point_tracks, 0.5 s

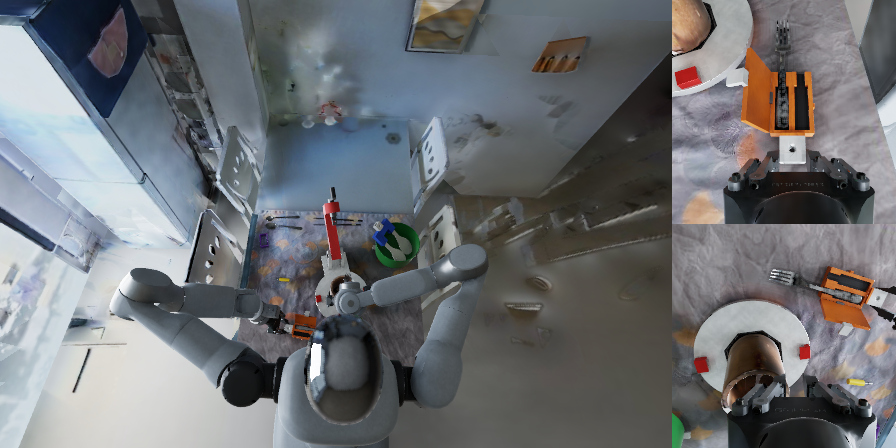R -12 283 1298, -21 18 96, -98 2 -22, 20. L -193 418 1379, 38 51 77, -16 86 -49, 30. Camera 1425, 2 -50 -87
0: (339.9, 300.4, 1.183)
1: (338.0, 299.0, 1.303)
2: (327.5, 299.7, 1.294)
10: (271.9, 319.7, 1.286)
11: (286.2, 335.0, 1.367)
12: (289.1, 322.4, 1.391)

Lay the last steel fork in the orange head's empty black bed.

0: (339.6, 286.1, 1.186)
1: (342.8, 289.9, 1.302)
2: (332.2, 287.0, 1.302)
10: (272.0, 319.7, 1.286)
11: (287.1, 331.3, 1.374)
12: (288.2, 326.2, 1.384)
